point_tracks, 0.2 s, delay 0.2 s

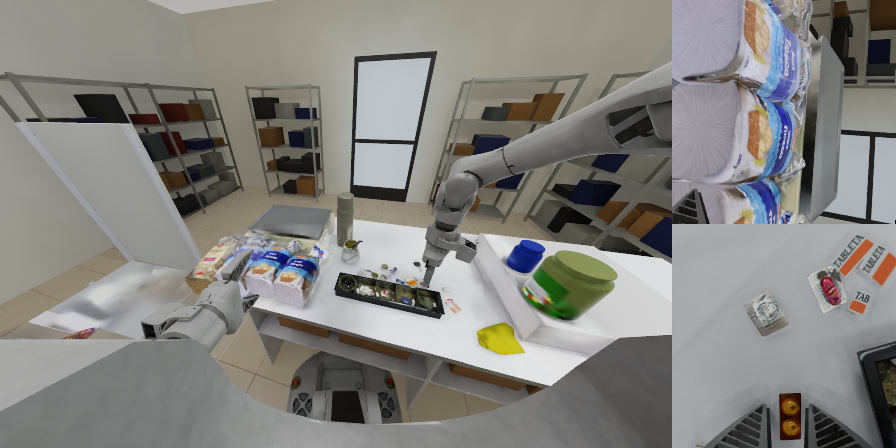R 328 209 685, 2 84 54, -52 47 -72, 22. L -224 135 499, 1 -20 98, -2 -98 -20, 119. Base. Camera 568, -1 -84 -54
0: (434.9, 256.6, 0.620)
1: (427.1, 277.4, 0.699)
2: (425.1, 285.3, 0.670)
10: (225.1, 302.4, 0.382)
11: (248.7, 249.9, 0.485)
12: (254.8, 298.3, 0.514)
base: (0.000, 0.000, 0.000)

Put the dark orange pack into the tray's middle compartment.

0: (434.6, 257.1, 0.622)
1: (426.8, 277.7, 0.702)
2: (424.8, 285.7, 0.672)
10: (225.1, 302.4, 0.382)
11: (248.7, 249.9, 0.485)
12: (254.7, 298.3, 0.513)
